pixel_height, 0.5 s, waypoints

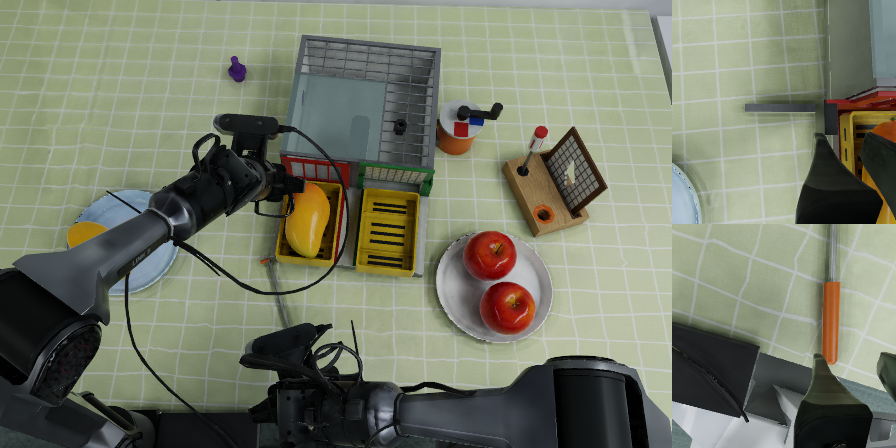R -41 779 71, -6 98 16, 95 0 30, 42. L -112 750 384, 6 89 46, 99 0 -13, 30. Camera 850, 0 92 38, 100 0 0

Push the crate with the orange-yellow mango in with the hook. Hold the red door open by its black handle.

R309389015500501500499 L269180064501500501499
